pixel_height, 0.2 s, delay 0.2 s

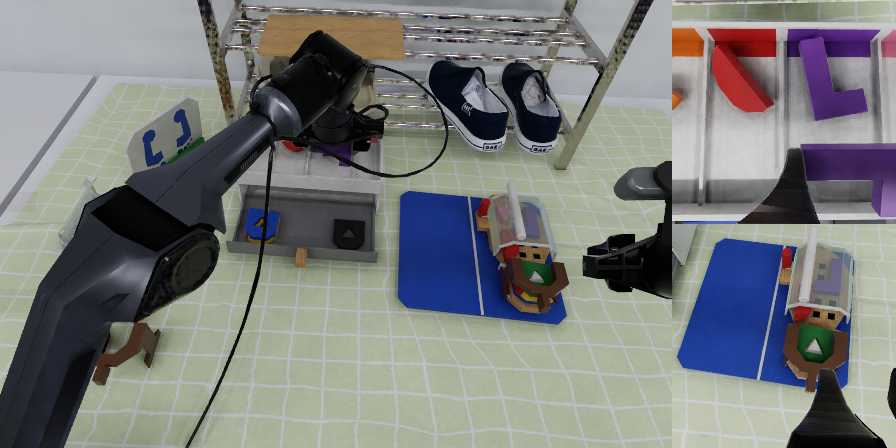R 309 375 275, -2 76 65, 100 0 4, 31. L 4 445 535, 2 88 48, 100 2 -6, 61. Camera 579, 2 77 64, 100 -2 0

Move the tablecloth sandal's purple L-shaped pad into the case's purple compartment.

R614255205500500500501 L333148127502501500459
